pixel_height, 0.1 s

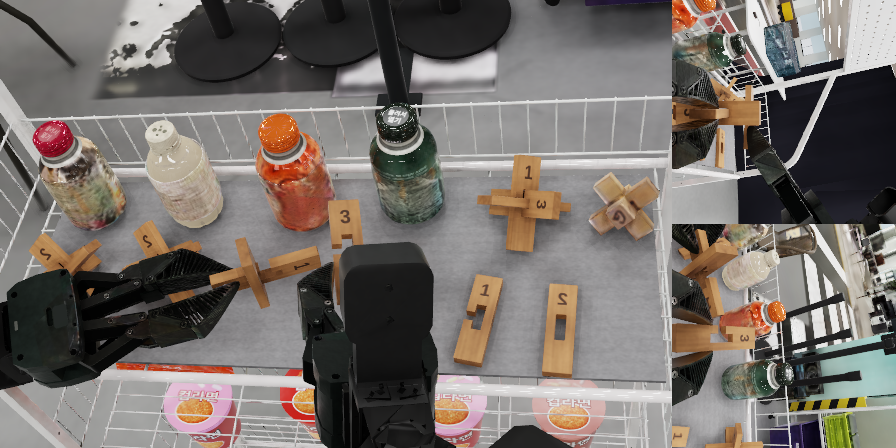R -102 584 383, -18 41 89, 97 22 9, 24. L -210 590 392, 97 6 23, 22 18 -96, 8. Camera 733, -16 79 59, 98 19 0

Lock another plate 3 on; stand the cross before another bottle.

R324270175508493509476 L222283143500500500492
